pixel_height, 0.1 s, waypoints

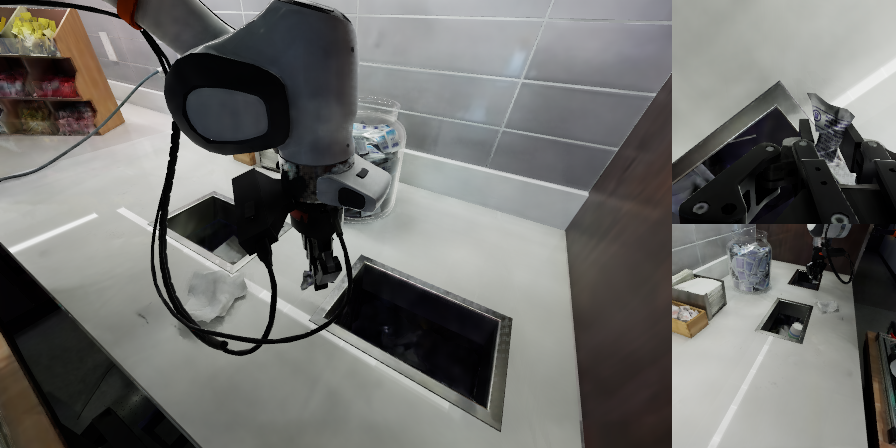R -20 337 304, 0 100 1, -33 -1 94, 26. Camera 399, 2 60 80, 100 -3 0

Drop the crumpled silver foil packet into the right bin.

R356291045499500500474
